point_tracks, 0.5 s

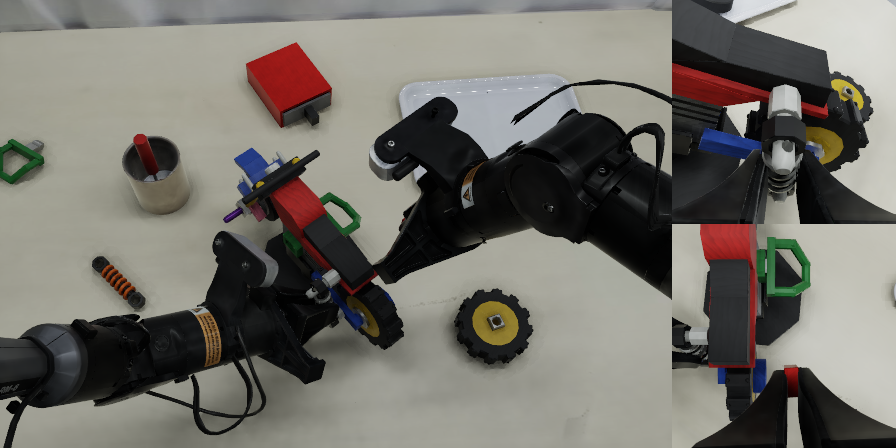R 75 3 602, -32 17 93, 73 -58 36, 6. L -18 88 669, 75 -11 65, 62 46 -63, 18. Camera 737, 4 -47 -88
0: (483.4, 201.7, 0.490)
1: (406.1, 235.7, 0.597)
2: (425.2, 219.7, 0.607)
10: (219.9, 333.0, 0.591)
11: (330.1, 318.0, 0.657)
12: (308.3, 298.2, 0.681)

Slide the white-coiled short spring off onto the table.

0: (483.4, 201.9, 0.490)
1: (408.3, 233.7, 0.598)
2: (422.9, 221.5, 0.606)
10: (199.6, 346.4, 0.582)
11: (307.8, 324.0, 0.655)
12: (296.5, 313.2, 0.667)
